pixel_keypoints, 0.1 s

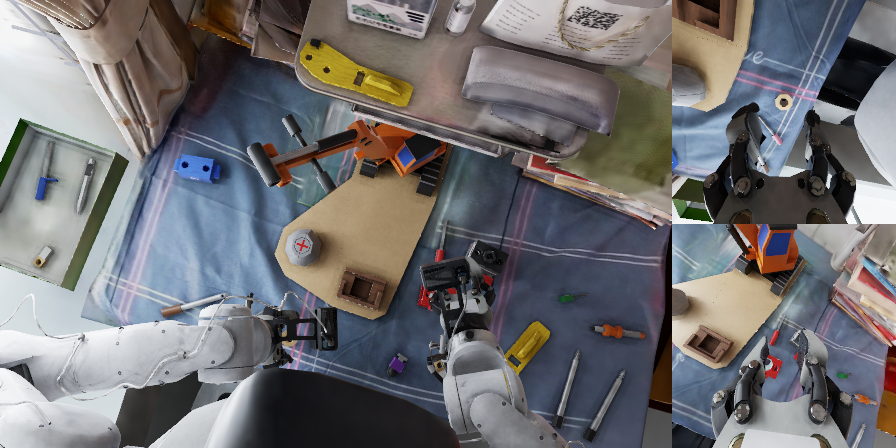R 198 75 1029, -2 -69 73, 96 -23 -19, 39. L -89 201 1095, 26 14 95, 5 99 -16, 56. Camera 1192, 0 -16 -99

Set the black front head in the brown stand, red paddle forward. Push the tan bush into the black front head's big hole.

R641643504609570512648563514 L424674500450701500449640500
